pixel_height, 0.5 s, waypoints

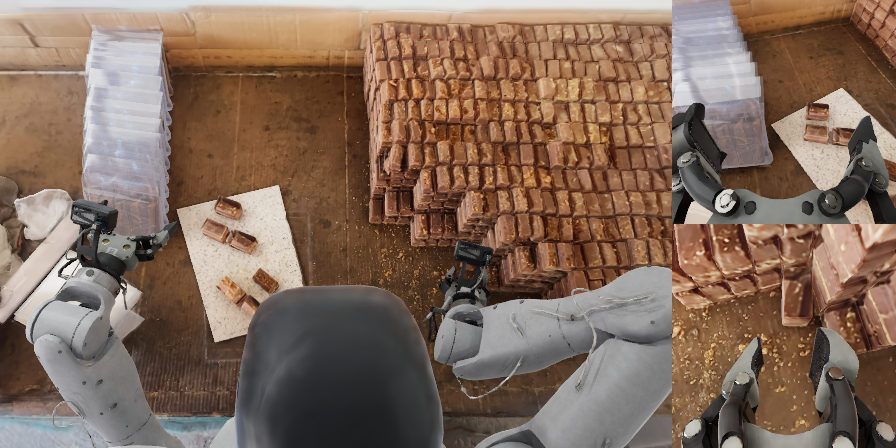R 282 1064 329, 20 64 74, 97 -1 -26, 45. L -352 884 391, 25 26 93, 97 0 -26, 121. Camera 1112, 1 92 39, 100 -1 0

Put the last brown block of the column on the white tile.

R469274045500501501501
